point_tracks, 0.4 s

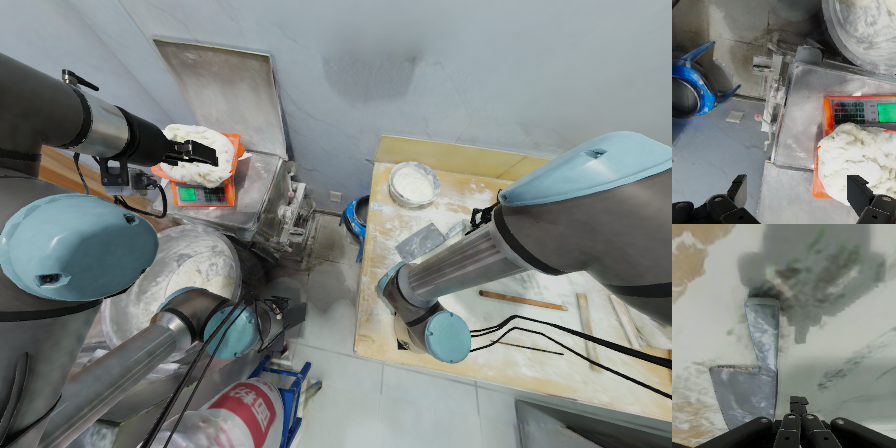R 506 36 716, -48 61 63, 55 77 -33, 0. L -318 -143 431, 0 -8 100, -100 -1 0, 87. Camera 754, 0 -39 -92
0: (501.4, 212.9, 0.641)
1: (466.8, 231.3, 0.719)
2: (471.0, 235.5, 0.713)
10: (143.7, 143.8, 0.312)
11: (173.8, 161.5, 0.431)
12: (220.6, 162.1, 0.431)

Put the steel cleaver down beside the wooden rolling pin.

0: (493.0, 206.2, 0.652)
1: (459.8, 225.0, 0.731)
2: (463.9, 229.0, 0.724)
